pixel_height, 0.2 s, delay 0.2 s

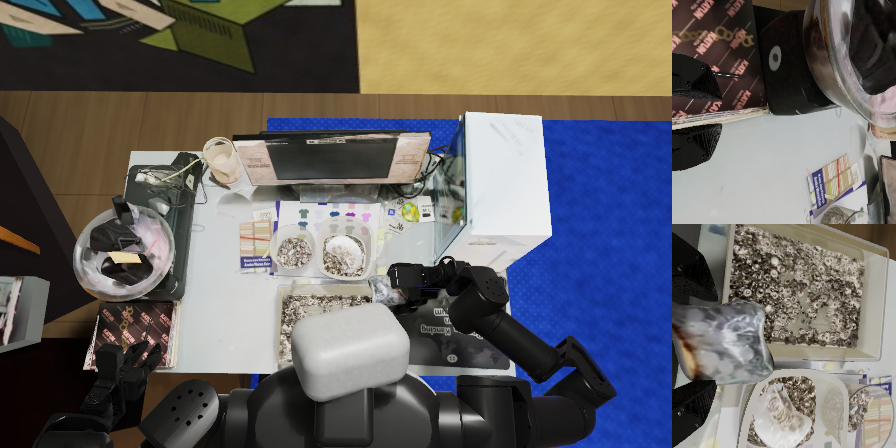R 141 1278 243, -50 87 1, -7 -5 100, 75. L -465 1244 100, 9 76 64, 99 0 -15, 22. Camera 1381, 0 95 32, 100 0 0

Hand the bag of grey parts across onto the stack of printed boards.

R349297160496498512489 L152346137500500500501
